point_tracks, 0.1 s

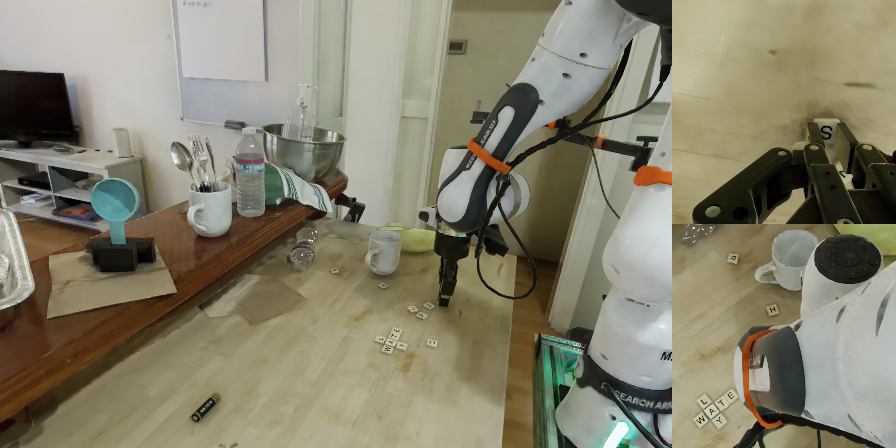R 243 169 941, -4 93 38, -21 36 -91, 17. Camera 518, 5 -92 -38
0: (451.3, 250.7, 0.896)
1: (443.5, 294.4, 0.958)
2: (443.9, 303.0, 0.924)

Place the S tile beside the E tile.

0: (447.0, 241.9, 0.874)
1: (439.1, 288.8, 0.929)
2: (439.0, 293.5, 0.910)
